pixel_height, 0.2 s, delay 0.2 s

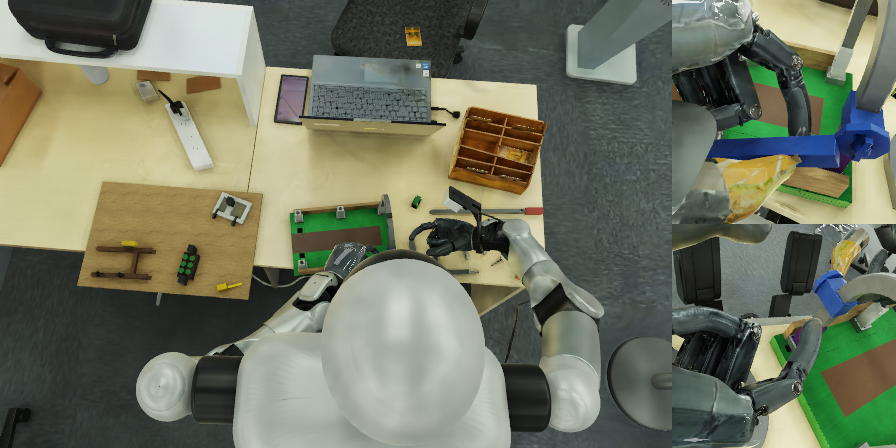R 204 1190 360, -84 -6 -54, -48 55 69, 56, tips 24 100 131, 18 161 138, 2 107 74, -19 110 78, -39 109 74. L 103 1239 328, 65 76 2, 0 3 -100, 12, tips 56 -118 110, 55 -138 127, 28 -105 67, 7 -114 72, -12 -119 68. Camera 1323, 0 94 33, 100 0 0

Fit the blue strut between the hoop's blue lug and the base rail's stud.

R423245134500500500504t500500500i500500500 L379263084500500500509t500502502i500498500
